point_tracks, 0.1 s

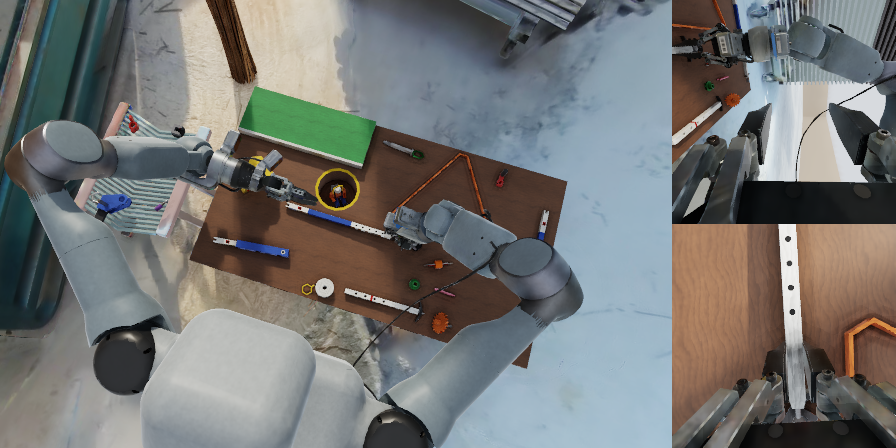R 164 37 1397, -29 13 95, 31 -92 23, 14. L -54 -54 1129, 94 34 5, 11 -15 -98, 50. Camera 1541, 0 -24 -97
0: (411.3, 231.8, 1.284)
1: (391.3, 242.2, 1.394)
2: (394.6, 231.3, 1.401)
10: (263.9, 183.1, 1.123)
11: (313.6, 197.9, 1.095)
12: (311.8, 203.8, 1.163)

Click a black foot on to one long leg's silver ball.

0: (411.1, 231.9, 1.288)
1: (391.9, 240.0, 1.399)
2: (393.9, 233.5, 1.403)
10: (263.9, 183.2, 1.123)
11: (313.6, 197.9, 1.094)
12: (311.8, 203.9, 1.164)
